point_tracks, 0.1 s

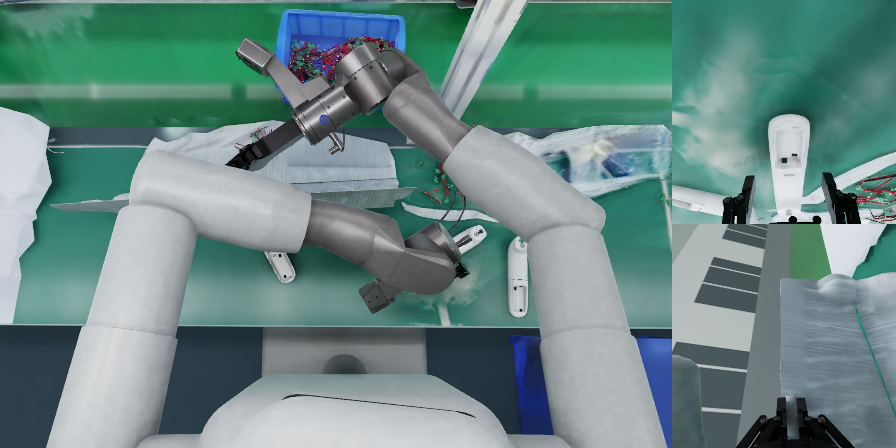R -167 -62 650, -83 56 0, -1 -2 100, 9. L 211 49 831, 35 0 94, -52 -83 19, 63. Camera 854, -1 -21 -98
0: (289.1, 134.1, 0.649)
1: (218.1, 180.0, 0.635)
2: (223.0, 181.6, 0.664)
10: (441.7, 255.3, 0.719)
11: (437.1, 232.0, 0.839)
12: (462.9, 269.9, 0.824)

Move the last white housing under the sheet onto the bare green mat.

0: (289.0, 134.2, 0.649)
1: (218.7, 180.4, 0.640)
2: (222.2, 181.5, 0.660)
10: (434.2, 257.5, 0.702)
11: (425.9, 234.1, 0.824)
12: (457.4, 269.0, 0.807)
